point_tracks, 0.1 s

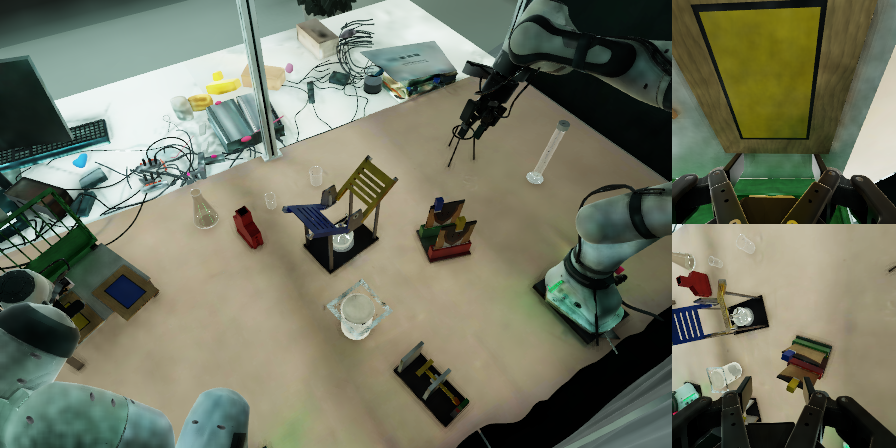R 367 -244 1154, -36 71 60, 82 -7 57, 61. L -785 217 1151, -41 25 88, -60 64 -47, 81. Camera 1154, 0 -60 -80
0: (495.0, 95.9, 1.082)
1: (459.8, 134.3, 1.130)
2: (478.6, 135.9, 1.177)
10: (41.2, 298.7, 1.046)
11: (32.8, 316.6, 1.128)
12: (66.6, 289.8, 1.175)

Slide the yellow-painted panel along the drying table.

0: (495.0, 96.0, 1.082)
1: (459.8, 134.4, 1.130)
2: (478.6, 135.9, 1.177)
10: (49.5, 306.0, 1.034)
11: (40.7, 325.6, 1.114)
12: (73.8, 297.7, 1.163)
